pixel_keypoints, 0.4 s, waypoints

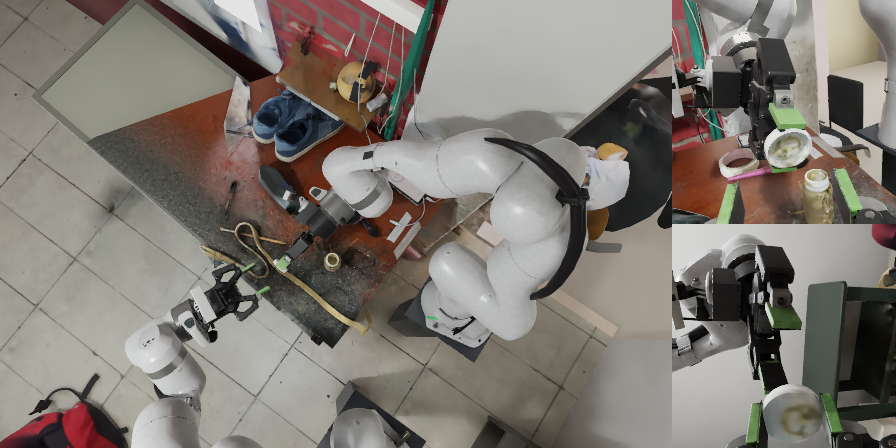R -133 99 1159, -70 72 3, -2 -6 100, 39. L -189 131 1155, 85 -51 16, 53 82 -20, 62. Camera 1373, 1 -23 -97

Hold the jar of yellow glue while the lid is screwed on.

R482498492460558537460552501 L397610530448599534431554535
